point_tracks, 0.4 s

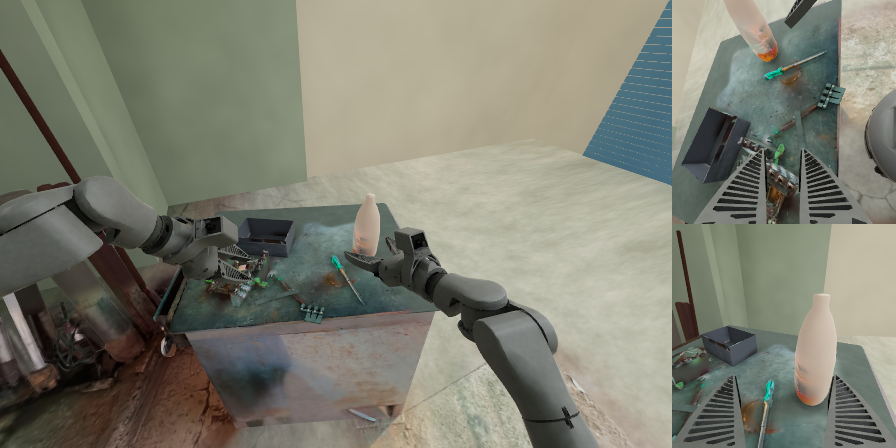R 86 64 725, -43 -21 88, 89 -26 38, 119. L -219 108 655, 33 39 86, 24 85 -47, 44. Base. Camera 622, 0 -81 -59
0: (396.5, 263.1, 0.620)
1: (345.6, 255.9, 0.699)
2: (389.5, 240.5, 0.751)
10: (208.9, 254.3, 0.551)
11: (246.3, 281.3, 0.640)
12: (244.1, 256.7, 0.670)
base: (0.000, 0.000, 0.000)

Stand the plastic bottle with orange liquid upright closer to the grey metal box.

0: (396.6, 263.1, 0.620)
1: (345.6, 255.9, 0.699)
2: (389.5, 240.5, 0.751)
10: (208.9, 254.4, 0.551)
11: (246.4, 281.4, 0.640)
12: (244.0, 256.6, 0.670)
base: (0.018, 0.009, -0.027)
